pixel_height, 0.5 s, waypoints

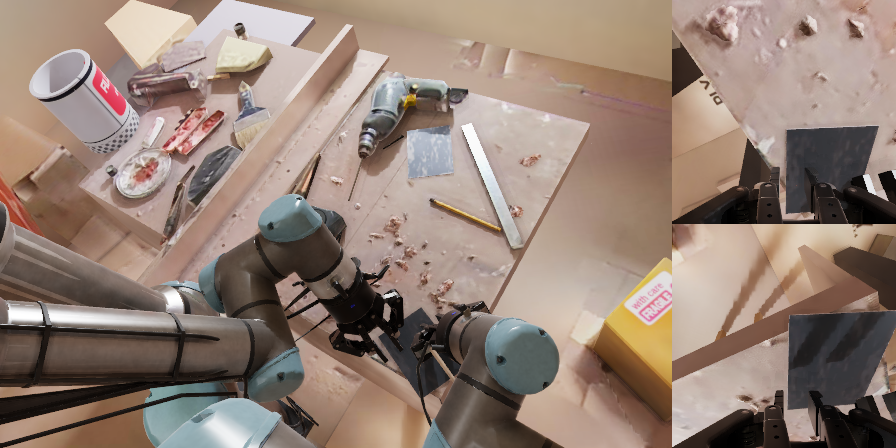R -57 828 315, -35 82 46, -86 -9 -51, 26. L -136 827 283, 28 90 -33, 86 -9 50, 26. Camera 858, -22 82 53, 96 26 0

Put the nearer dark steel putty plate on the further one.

R432323018500500500499 L392353018500500500501
